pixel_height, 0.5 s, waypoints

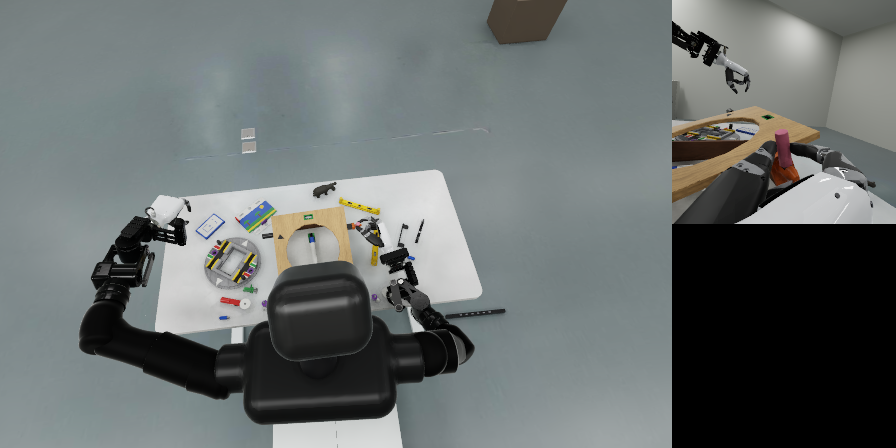R 58 1010 566, -92 -24 32, 36 -16 92, 11, tips -3 147 195, -4 163 211, -19 118 166, -41 123 160, -62 131 156. L -499 977 581, 23 93 29, 13 -32 94, 30, tips 13 118 202, 14 168 216, 27 115 170, 49 119 164, 70 124 158. Camera 1151, -1 87 49, 100 1 0

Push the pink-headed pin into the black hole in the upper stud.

R357224142501500500520t500497503i501508501 L189216174500500500499t500501500i500500500
